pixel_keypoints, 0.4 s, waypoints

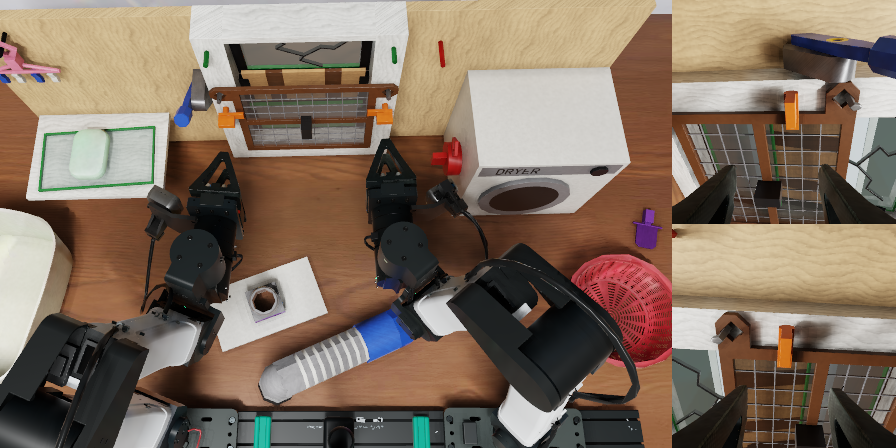R 73 -101 828, -5 -94 34, 4 34 94, 42. L -161 -79 821, 5 -91 42, 5 -42 -91, 45. Camera 914, 0 -33 -94

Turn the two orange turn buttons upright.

R557489510553360512550388506 L385506523384373505393405513
